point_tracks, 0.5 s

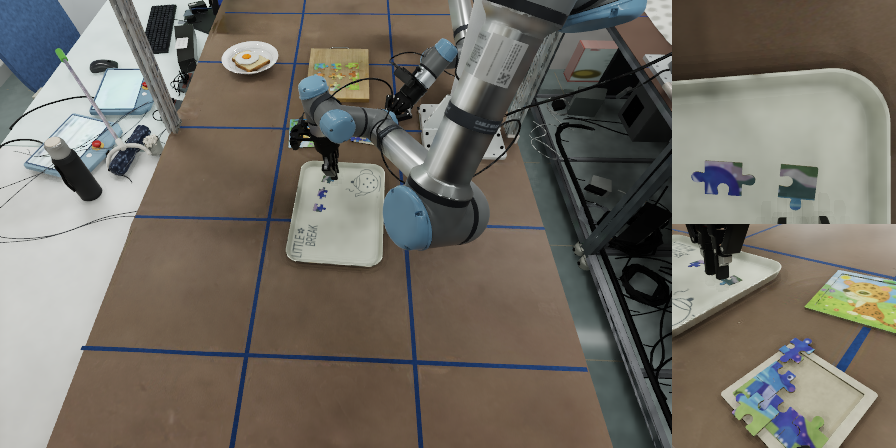R 171 -354 1446, -64 71 29, -53 -69 50, 0. L -4 -158 1287, 18 60 78, 16 -80 58, 26. Camera 984, -1 -59 -81
0: (408.6, 95.6, 1.410)
1: (386.5, 124.6, 1.441)
2: (383.2, 121.3, 1.451)
10: (327.2, 144.2, 1.194)
11: (335.8, 168.0, 1.300)
12: (333.4, 178.6, 1.273)

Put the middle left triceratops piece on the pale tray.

0: (408.7, 95.5, 1.410)
1: (386.5, 124.5, 1.441)
2: (383.2, 121.3, 1.451)
10: (352.8, 111.5, 1.246)
11: (352.3, 138.0, 1.352)
12: (358.3, 143.8, 1.334)
